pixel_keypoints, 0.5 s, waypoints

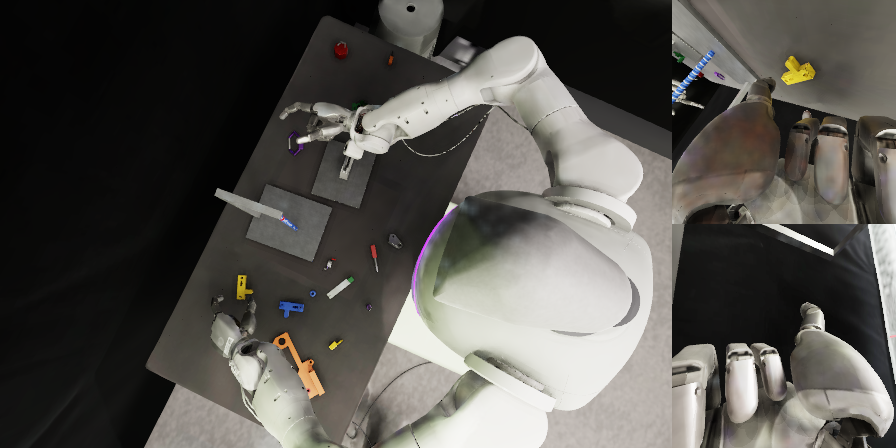R -105 -230 928, -86 51 -8, 44 66 -61, 93, tips -67 -32 200, -70 -143 201, -29 -70 100, -9 -76 95, 8 -85 85. L -272 215 1008, 0 -42 91, -100 1 0, 67, tips -54 59 198, -54 139 197, -23 78 97, -4 79 90, 17 85 83. Camera 1089, 0 -9 -100

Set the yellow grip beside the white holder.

L391659505385615505419614505t500500500
